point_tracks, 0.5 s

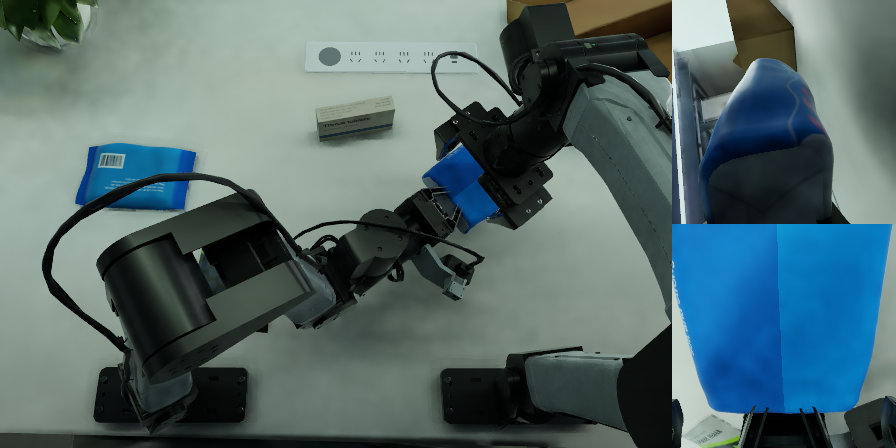R 170 -52 630, -21 29 93, 60 79 -11, 98. L 161 -36 674, 77 -51 39, -26 31 92, 26. Camera 717, -1 -32 -95
0: (523.2, 141.1, 0.518)
1: (440.9, 147.3, 0.636)
2: (499.8, 220.1, 0.623)
10: (391.0, 244.4, 0.628)
11: (447.3, 203.5, 0.695)
12: (463.3, 191.5, 0.653)

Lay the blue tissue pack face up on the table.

0: (546.1, 128.7, 0.484)
1: (458.2, 141.8, 0.605)
2: (527.3, 213.4, 0.589)
10: (393.8, 241.5, 0.612)
11: (460.3, 193.3, 0.657)
12: (466.6, 188.3, 0.638)
